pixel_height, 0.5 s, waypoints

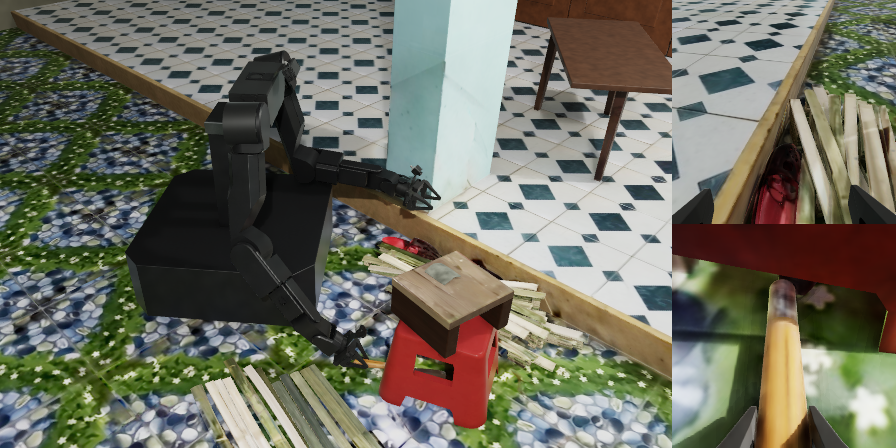R 86 1388 1292, 78 62 -11, -14 0 -99, 26. L 334 1127 1779, 86 18 -49, -49 -1 -87, 69. Base. Camera 1412, 0 56 83, 100 0 0

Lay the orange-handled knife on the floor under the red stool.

R373363020501504500474 L434202285500500500501 B500500500
